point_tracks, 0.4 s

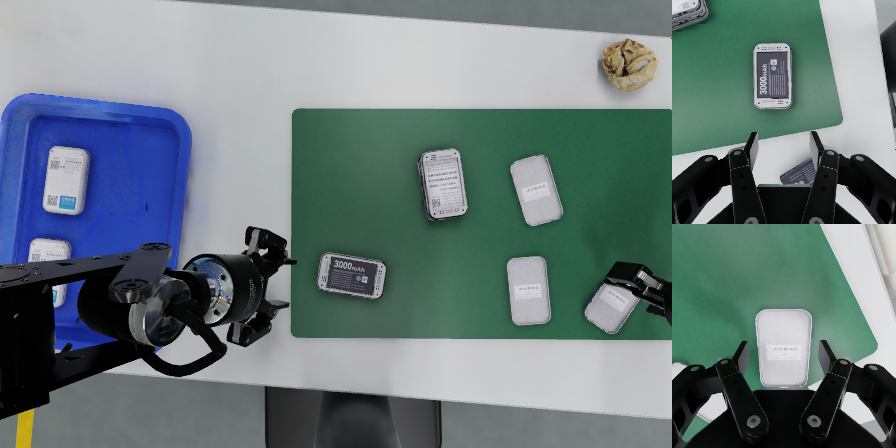R 441 101 659, 1 1 100, 82 57 -1, 74. L -70 80 603, 37 7 92, -18 98 0, 56. Camera 695, -1 -1 -100
0: (695.9, 306.4, 0.539)
1: (605.4, 274.0, 0.660)
2: (657.5, 310.0, 0.659)
10: (232.5, 287.9, 0.492)
11: (279.2, 309.9, 0.603)
12: (289.6, 255.0, 0.603)

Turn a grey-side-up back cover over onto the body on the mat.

0: (684.4, 304.7, 0.556)
1: (597.6, 273.5, 0.676)
2: (648.9, 308.6, 0.675)
10: (232.6, 287.8, 0.492)
11: (279.4, 309.6, 0.603)
12: (289.6, 255.2, 0.603)
